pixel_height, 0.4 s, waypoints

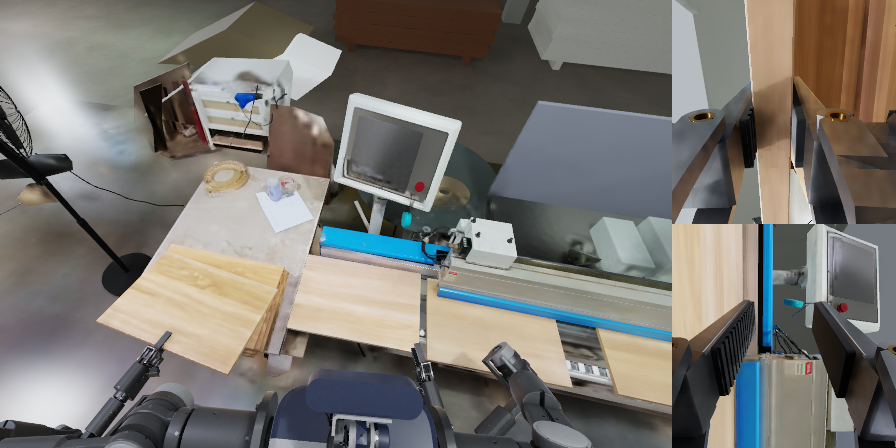R 304 1132 368, -16 -1 99, 0 -100 -1, 39. L -544 1111 393, 32 15 94, -6 99 -14, 15. Camera 1288, 2 78 63, 100 -2 0

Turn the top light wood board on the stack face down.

R416348158500500500501 L173337163506492496485
